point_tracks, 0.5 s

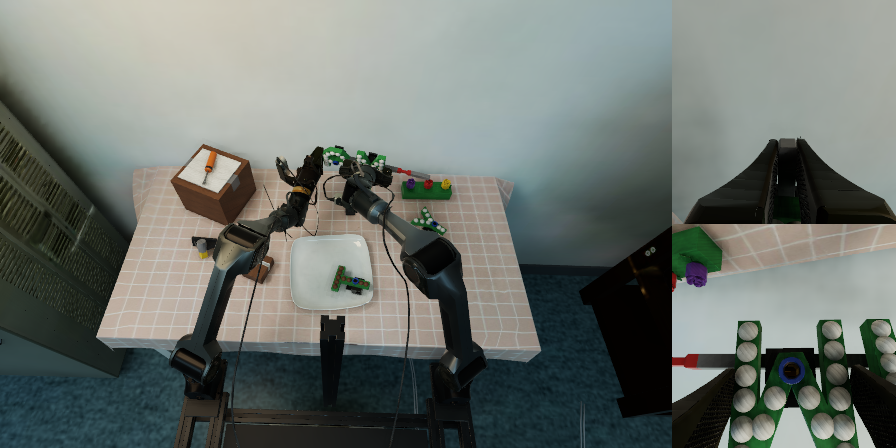R 96 -159 1081, 22 -41 88, -96 -22 14, 81. L -50 -215 1135, 33 -87 36, -3 -39 -92, 12. Camera 1019, 2 -54 -84
0: (362.8, 181.5, 0.976)
1: (386.8, 172.0, 1.074)
2: (352.3, 164.8, 1.088)
10: (305.0, 185.8, 1.091)
11: (319.0, 149.4, 1.120)
12: (319.7, 155.4, 1.149)

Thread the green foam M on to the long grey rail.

0: (362.5, 180.5, 0.974)
1: (385.6, 170.9, 1.074)
2: (351.7, 163.6, 1.086)
10: (304.7, 185.5, 1.094)
11: (318.5, 149.4, 1.123)
12: (319.1, 153.0, 1.142)
